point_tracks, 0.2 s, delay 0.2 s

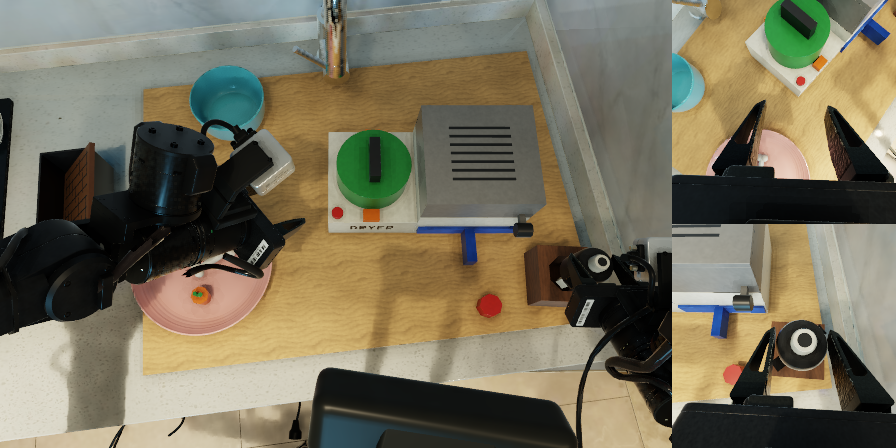R 311 51 581, 1 -58 81, 100 2 0, 45. L -64 -19 548, 54 -22 81, 64 73 -23, 50. Camera 702, 0 -30 -95
0: (644.6, 345.0, 0.484)
1: (567.4, 265.9, 0.581)
2: (621.4, 267.0, 0.581)
10: (198.1, 232.0, 0.450)
11: (299.1, 229.6, 0.540)
12: (261.0, 184.8, 0.556)

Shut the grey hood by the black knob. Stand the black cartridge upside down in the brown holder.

0: (639.4, 345.9, 0.495)
1: (583.0, 268.3, 0.592)
2: (599.4, 268.6, 0.592)
10: (197.9, 232.0, 0.450)
11: (299.1, 229.7, 0.540)
12: (260.8, 184.7, 0.556)
